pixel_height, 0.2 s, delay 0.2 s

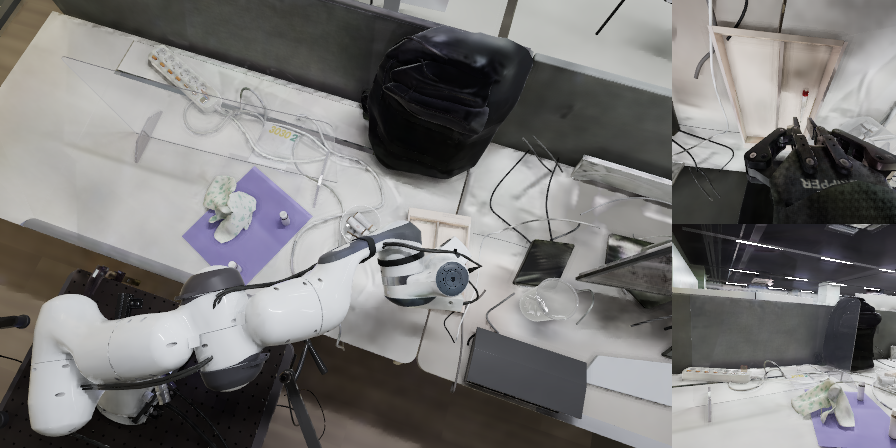R 240 1163 258, 2 95 31, -100 0 9, 21. Camera 1243, 0 95 30, 100 0 0

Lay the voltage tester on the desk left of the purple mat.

R417262039500503500499
